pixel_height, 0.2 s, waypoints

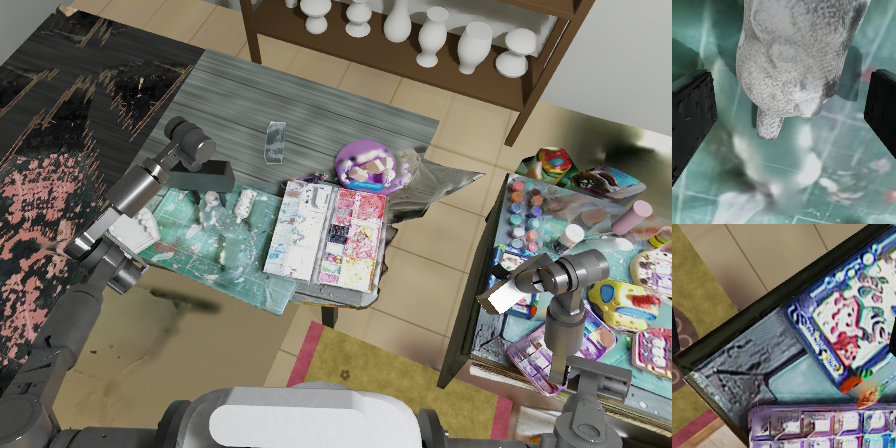R 411 1112 393, 1 96 28, 80 -18 57, 94. L -338 1138 653, 0 100 1, 100 0 -9, 65. Camera 1314, 1 89 46, 100 -1 0

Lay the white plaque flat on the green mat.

R497287202500500500500 L210200181499500500501
